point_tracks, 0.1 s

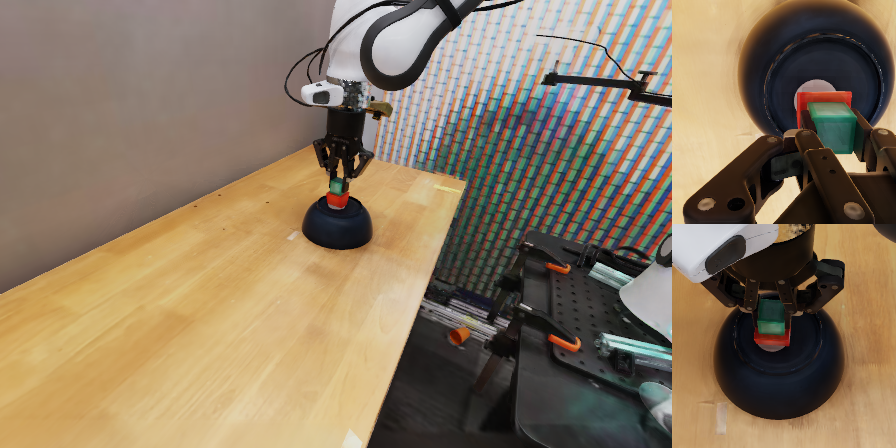R 7 -86 704, -9 85 52, 84 35 -42, 29. Camera 406, 9 -85 -52
0: (344.9, 129.8, 0.642)
1: (329.8, 181.4, 0.714)
2: (348.6, 188.0, 0.694)

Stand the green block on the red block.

0: (345.9, 130.7, 0.642)
1: (324.5, 180.1, 0.721)
2: (356.4, 191.1, 0.687)
